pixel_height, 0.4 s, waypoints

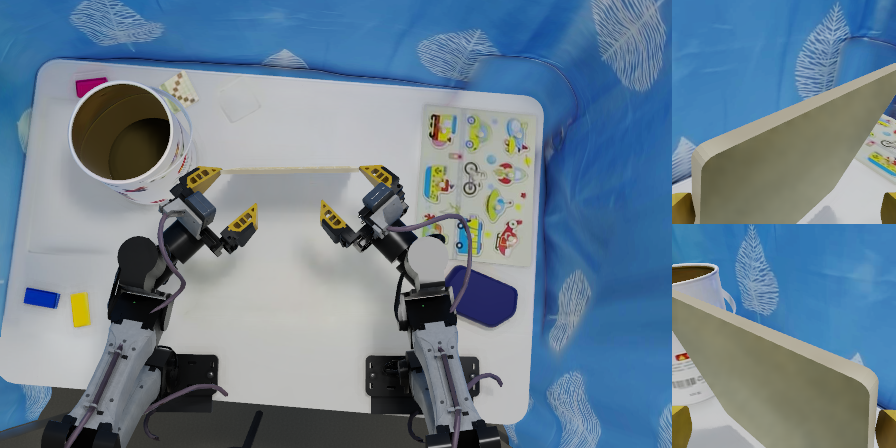R 14 1151 214, -68 6 73, 73 6 68, 76. L -160 1153 210, 71 6 70, 71 -8 -70, 75. Camera 1364, 0 99 14, 100 0 0

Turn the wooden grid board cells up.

R326226196491477501499 L251225200494523500500
